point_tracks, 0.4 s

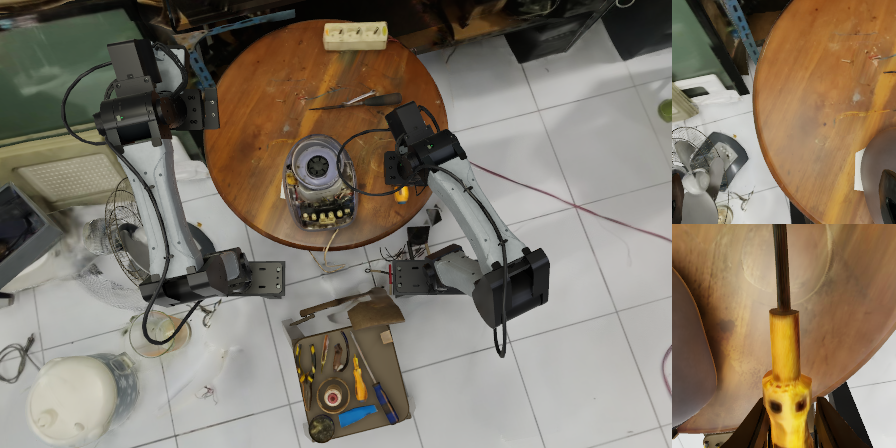R 139 -106 1009, -8 3 100, 100 -2 8, 24. L -269 -211 856, 0 -30 95, 100 -1 -1, 98. Camera 1104, 0 -19 -98
0: (415.6, 165.0, 0.890)
1: (391.5, 174.0, 1.008)
2: (411.9, 173.7, 1.011)
10: (162.5, 111.6, 0.741)
11: (218.8, 106.2, 0.855)
12: (153.0, 107.0, 0.856)

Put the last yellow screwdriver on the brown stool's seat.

0: (405.1, 205.0, 0.795)
1: (379.8, 215.0, 0.910)
2: (390.7, 207.3, 0.915)
10: (162.6, 111.6, 0.741)
11: (218.8, 106.2, 0.855)
12: (153.3, 106.8, 0.856)
